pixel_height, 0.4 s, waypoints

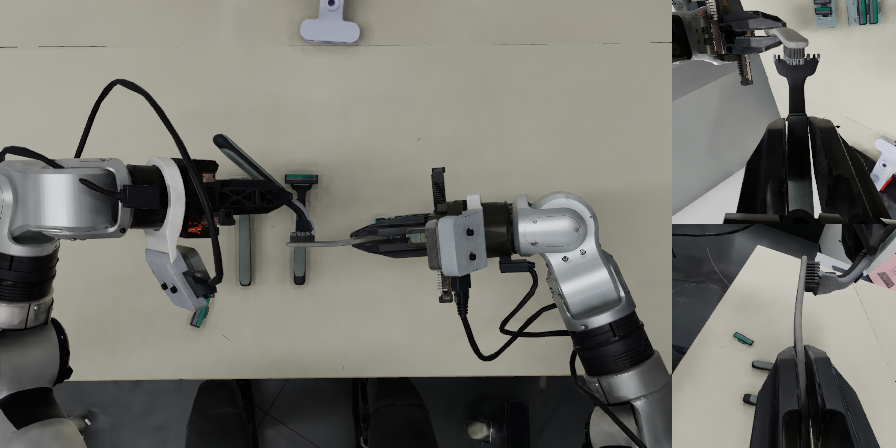R 24 667 112, -98 21 -4, -11 -29 95, 5. L -56 620 142, 81 57 13, -59 78 21, 13. Camera 852, 0 98 19, 100 0 0

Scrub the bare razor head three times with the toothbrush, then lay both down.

R366243183500501500495 L276197232500500500487
